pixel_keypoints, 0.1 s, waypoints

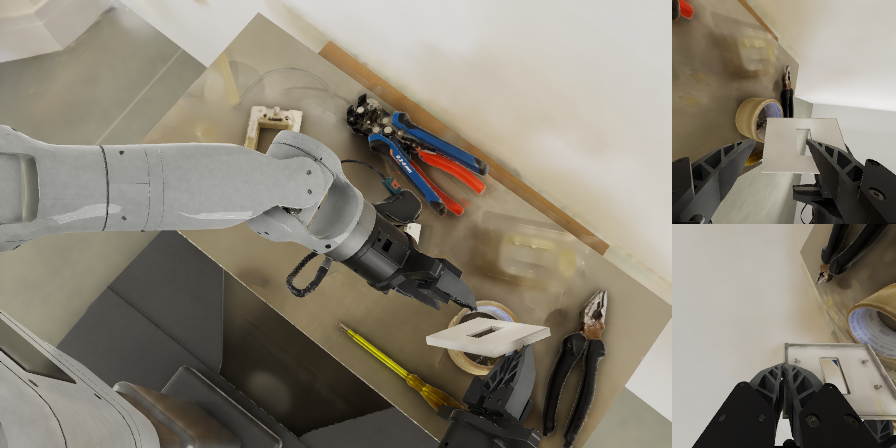R 202 142 923, 52 -80 31, -51 1 86, 2. L 134 95 994, 73 53 44, 51 1 -86, 64. Camera 1105, 0 -26 -97

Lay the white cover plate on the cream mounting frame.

R632834499687692502676689498 L545557505638637506597627503
